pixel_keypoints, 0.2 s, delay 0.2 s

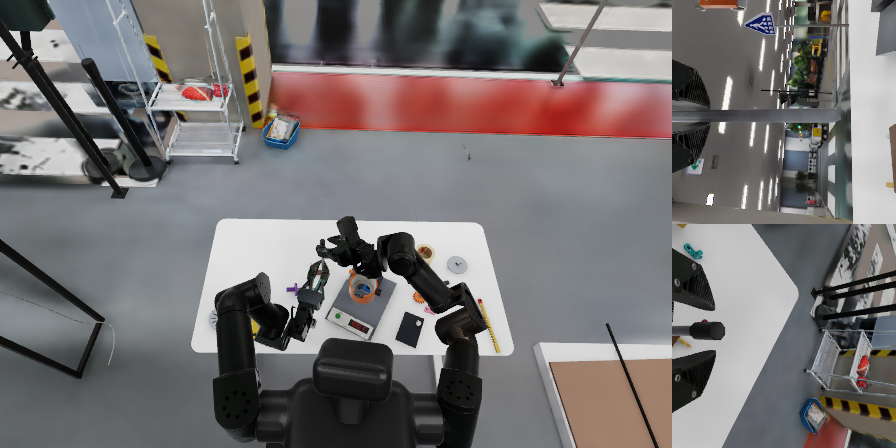R -40 66 1260, -55 -16 82, 78 -45 43, 40. L -49 140 1339, 27 -81 51, -96 -21 18, 12. Camera 1399, 2 -56 -83

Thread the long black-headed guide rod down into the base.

R507541504481535505493524502 L476604500484558499489559501
